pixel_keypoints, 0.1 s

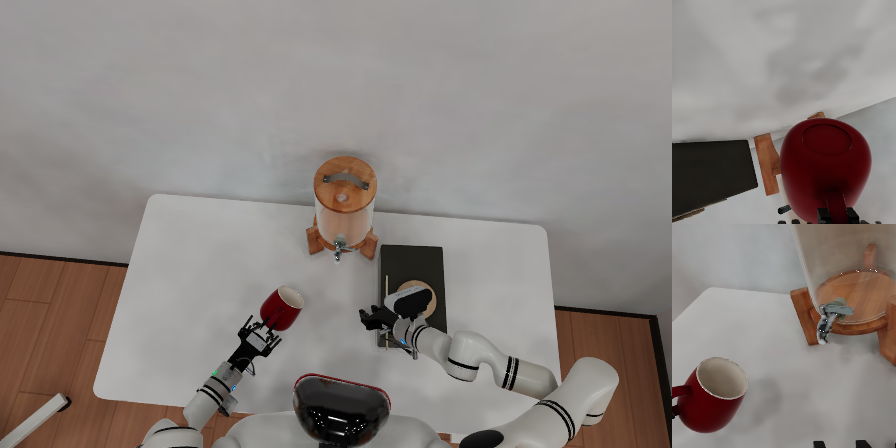R 81 211 1220, -48 -11 87, 86 -25 45, 28. L -163 245 1235, 53 -63 56, -78 -62 3, 15. Camera 1361, 0 -44 -90

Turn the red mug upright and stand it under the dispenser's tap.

R549648504514631506529624503 L402709500429647500437654500
